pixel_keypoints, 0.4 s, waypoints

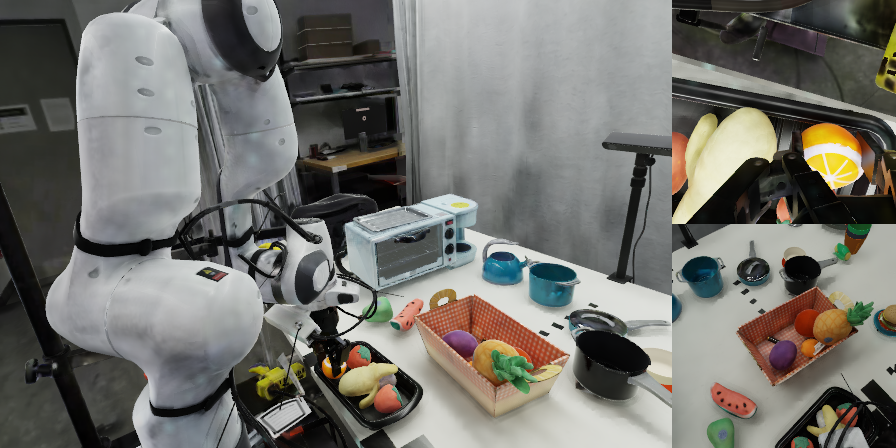R -15 317 809, 12 94 31, -69 -15 71, 44. Camera 614, -13 -93 -33

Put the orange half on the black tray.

R490644521501714540494708505
